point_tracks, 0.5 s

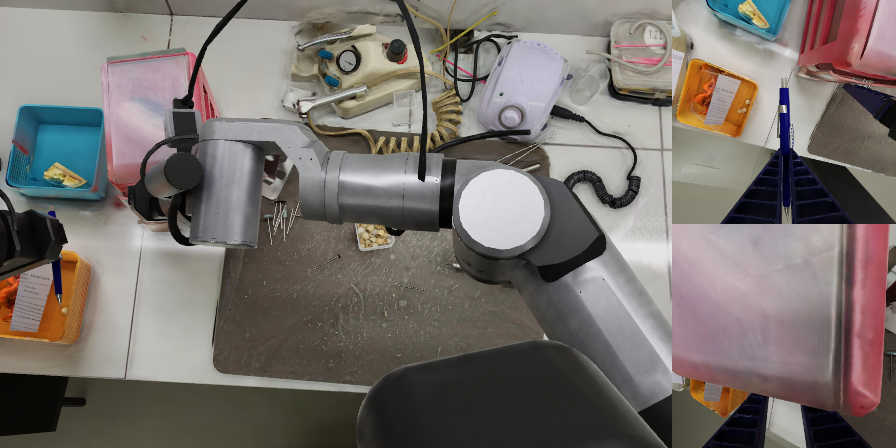R -222 -24 954, -43 -1 90, 90 -3 43, 30. L -332 37 843, 12 6 99, 93 -35 -9, 9. Camera 1072, 0 -25 -97
0: (191.3, 204.4, 0.846)
1: (149.1, 206.0, 0.943)
2: (187.2, 205.3, 0.965)
10: (-8.7, 254.1, 0.724)
11: (63.2, 251.4, 0.841)
12: (41.1, 259.9, 0.844)

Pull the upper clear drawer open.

0: (194.8, 229.9, 0.839)
1: (155.5, 229.0, 0.939)
2: (187.6, 227.7, 0.957)
10: (-8.8, 254.0, 0.724)
11: (59.8, 252.7, 0.842)
12: (44.4, 258.6, 0.844)
